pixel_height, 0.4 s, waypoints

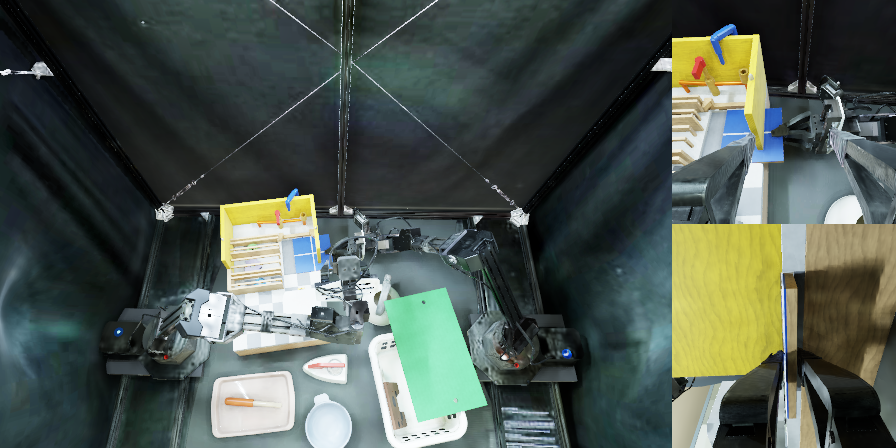R -20 1158 477, -99 0 -13, 0 100 0, 8. L 16 982 379, -13 42 90, 99 0 14, 59. Camera 1244, 0 90 44, 100 0 0

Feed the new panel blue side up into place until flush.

R327253087500499500515 L341262262500500500501
